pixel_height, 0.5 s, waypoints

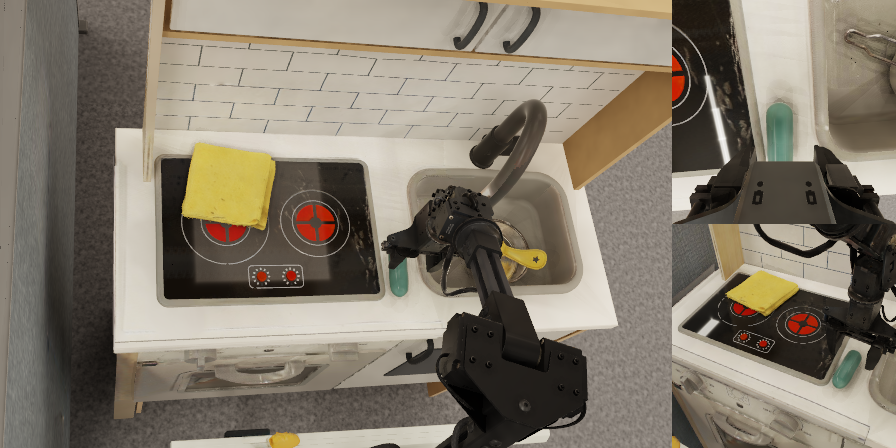R 314 798 311, 0 100 0, 100 0 1, 45. Camera 914, 24 89 38, 96 -26 0

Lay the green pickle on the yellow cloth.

R400268081501502500455
